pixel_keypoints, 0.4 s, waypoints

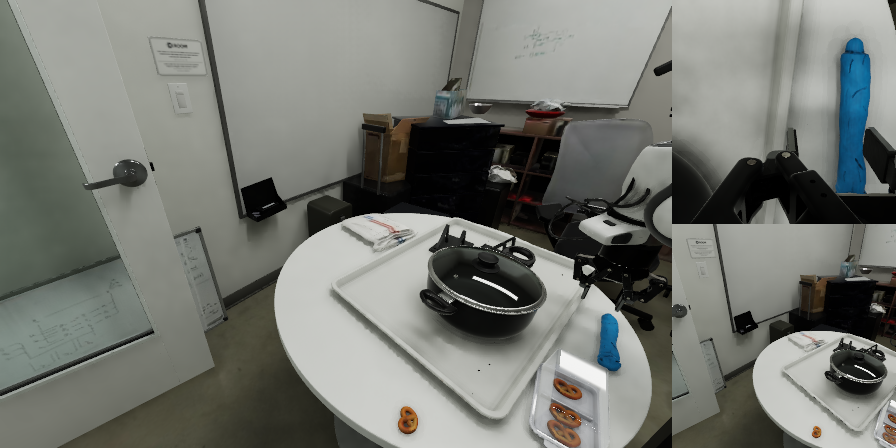R 590 169 620, 7 86 50, 71 31 -63, 54. Camera 532, -1 -88 -47

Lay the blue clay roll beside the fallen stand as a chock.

R811574455759629452806655453
